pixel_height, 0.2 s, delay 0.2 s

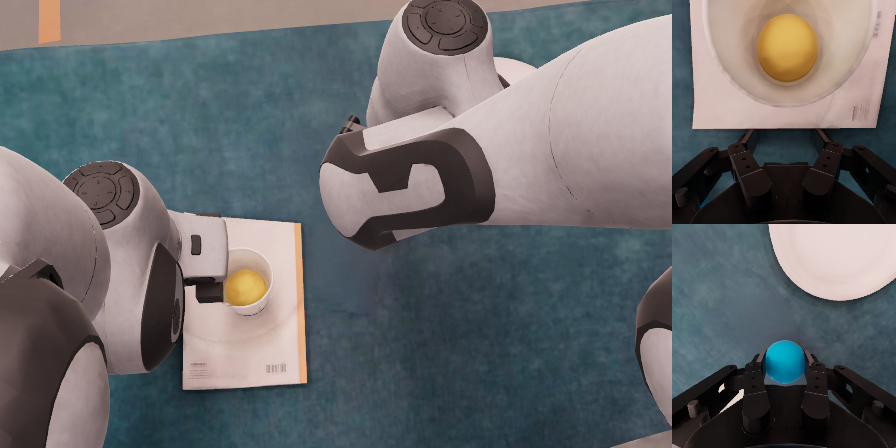R 62 894 386, -8 100 1, 87 7 -49, 40. L -195 968 268, 1 100 1, 6 1 -100, 69. Camera 983, 0 94 35, 100 0 0

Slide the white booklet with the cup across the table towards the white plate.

R458148091502471507460 L237291014499507500501
